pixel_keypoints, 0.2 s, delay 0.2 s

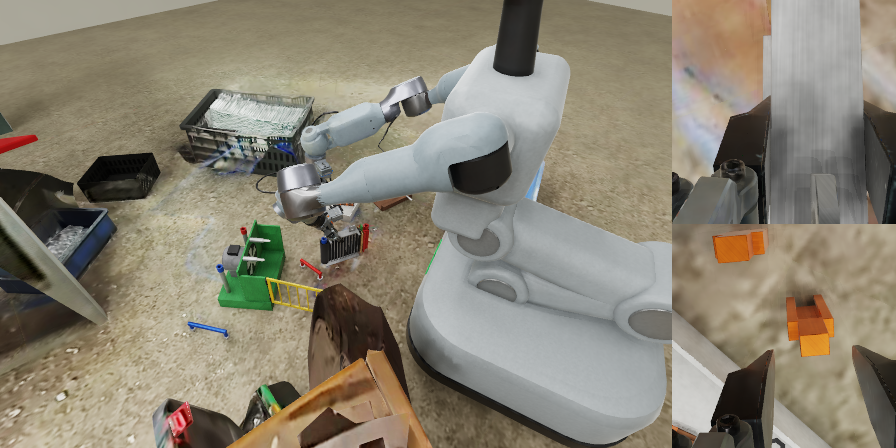R -73 -73 1435, -1 72 69, -90 30 -32, 33. L 16 53 1330, 52 43 74, 38 66 -65, 29. Camera 1090, 0 -70 -71

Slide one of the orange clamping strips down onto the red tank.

R480440504486472504477477506 L489500501508523508506518494
